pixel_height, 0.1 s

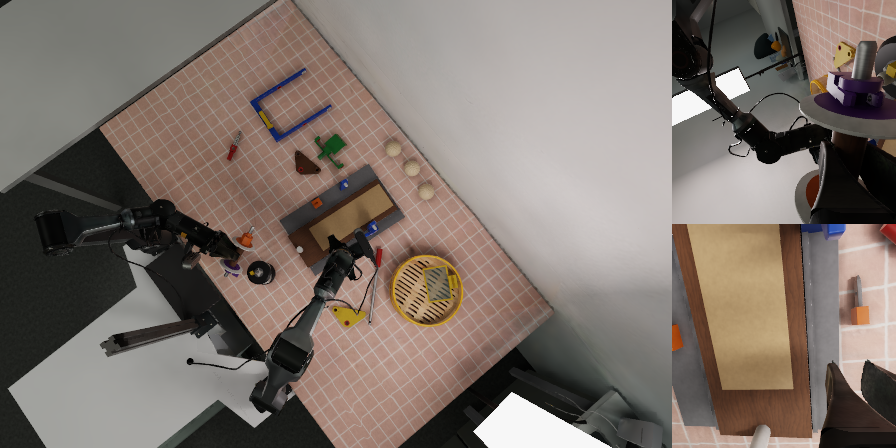R 23 1321 97, 4 99 15, 47 12 -87, 19. L -276 1190 88, 86 18 -48, 4 91 41, 20. Camera 1400, 0 99 14, 100 0 0

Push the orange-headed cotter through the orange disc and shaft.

R347256068495494495499 L235255209500500500480
